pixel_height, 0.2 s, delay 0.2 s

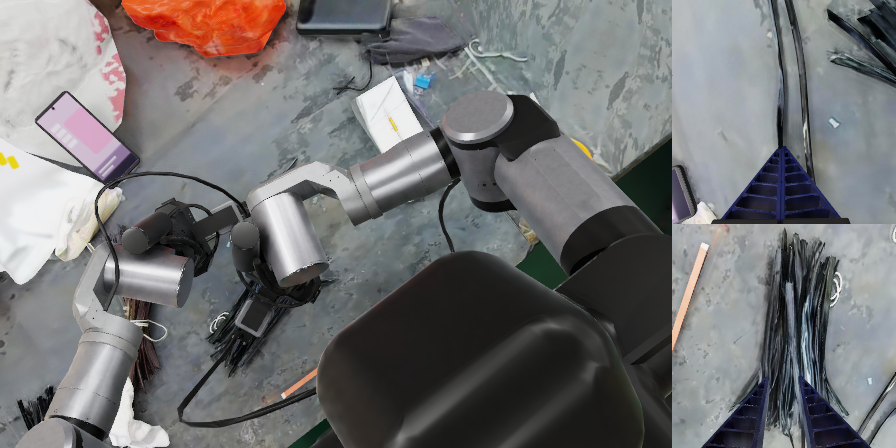R -91 1120 92, -13 96 -23, -88 0 47, 32. L -228 1157 196, 13 91 39, 44 30 -85, 2. Camera 1173, 0 99 17, 100 0 0

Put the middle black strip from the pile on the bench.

R276289051502497499501 L197229015500501501511
